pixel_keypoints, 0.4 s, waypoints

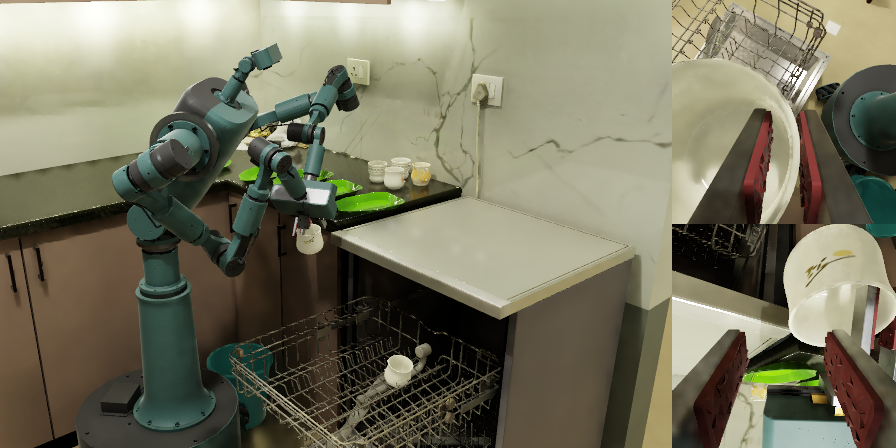R -52 -3 1759, 25 48 84, -93 -11 34, 34. L -100 23 1821, -20 97 -16, -93 -14 33, 10. Camera 671, 0 -94 -34

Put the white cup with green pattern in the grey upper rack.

R468466504492503503470498504 L474447499462511498468512500
